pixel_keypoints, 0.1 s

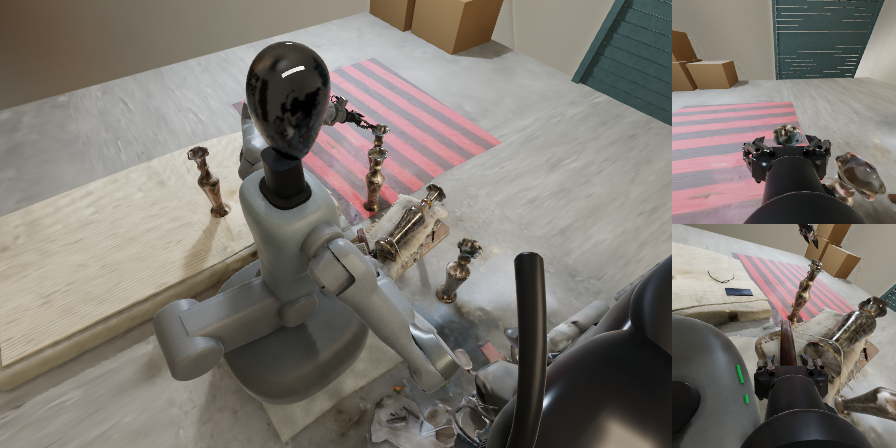R 119 117 1422, 9 -12 99, 95 -28 -12, 60. L 167 -509 1749, 74 -3 67, 52 66 -54, 96. Camera 1479, 0 -63 -78

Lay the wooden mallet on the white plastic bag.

R529553500521546500538540500 L516342500540357500527339500
